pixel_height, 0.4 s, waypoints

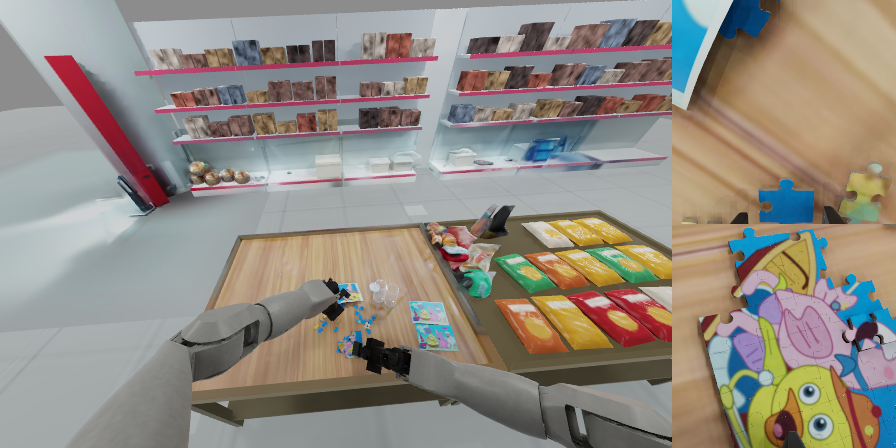R 64 910 296, -57 74 37, 27 -26 93, 0. L -53 907 440, 0 100 0, 69 0 -72, 27. Base. Camera 926, -2 64 77, 100 4 0

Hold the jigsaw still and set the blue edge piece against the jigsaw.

R361352016 L332317017500500500499
